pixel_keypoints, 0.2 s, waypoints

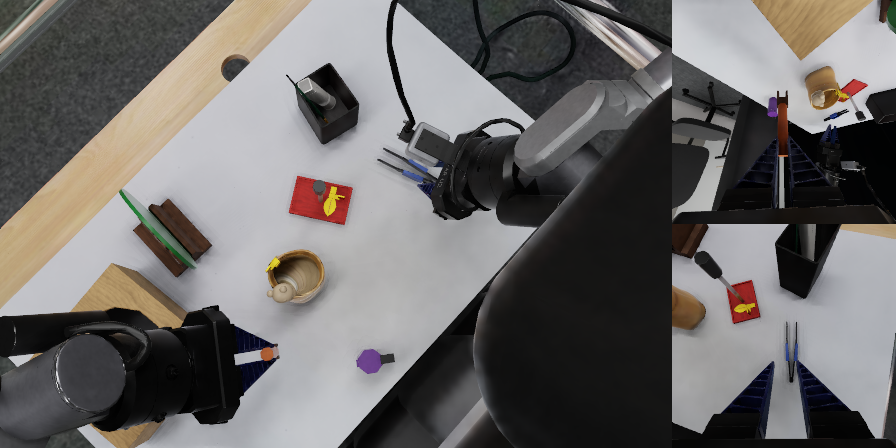R 130 -70 960, -47 -7 88, 41 -90 15, 34. L -83 155 803, 54 5 84, -16 -98 16, 15. Camera 995, 0 -16 -99

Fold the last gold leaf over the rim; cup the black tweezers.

R663436511598454509613409508 L360713500430681499432707502
